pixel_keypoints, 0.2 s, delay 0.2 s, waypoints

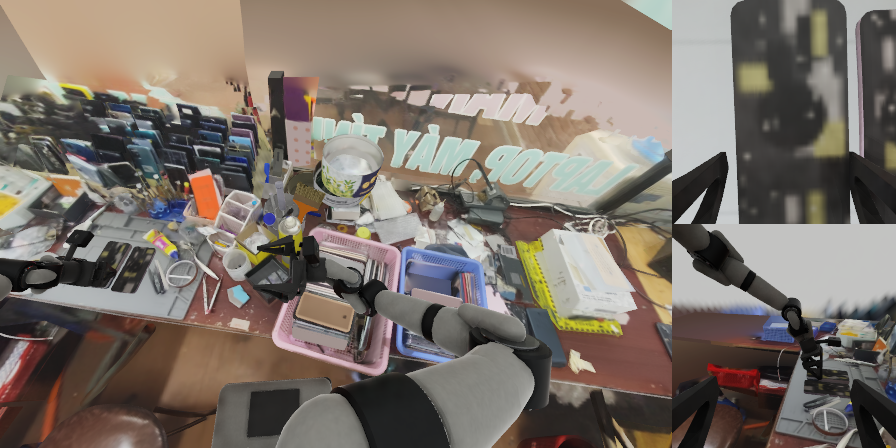R -156 89 566, -96 -8 -25, -7 -83 55, 84. L -687 137 793, -3 15 99, 99 14 1, 75. Camera 814, 8 -55 -83

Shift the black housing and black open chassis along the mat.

R482568500423602496427529503 L224570495280572495250566496
